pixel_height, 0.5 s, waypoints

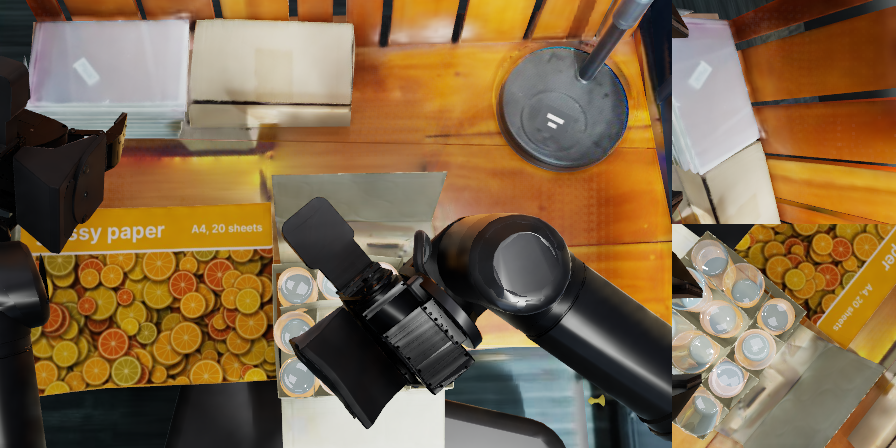R 26 836 101, -15 97 18, 75 -1 66, 56. L -279 821 335, 25 58 77, 94 4 -33, 105. Camera 990, 0 97 23, 100 0 0

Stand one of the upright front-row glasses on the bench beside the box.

R429363103480482482499
